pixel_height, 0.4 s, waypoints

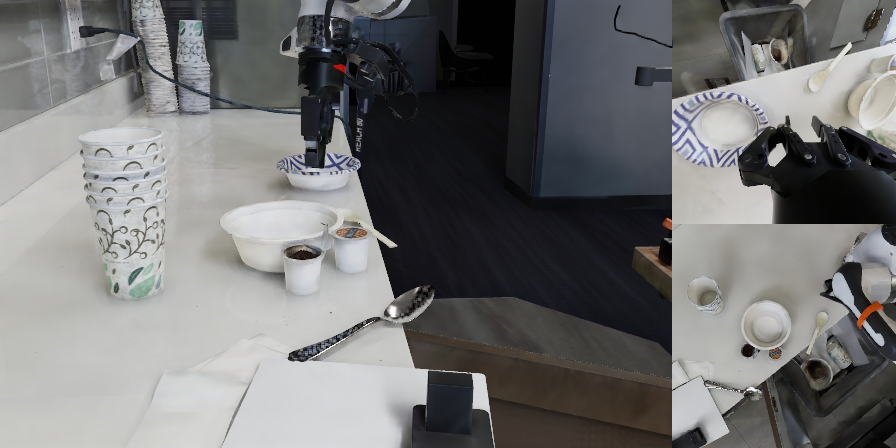R -33 251 1044, -8 96 -28, -18 -29 -94, 44. Camera 324, 0 32 95, 100 0 0

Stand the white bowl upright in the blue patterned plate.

R317189068456531513501
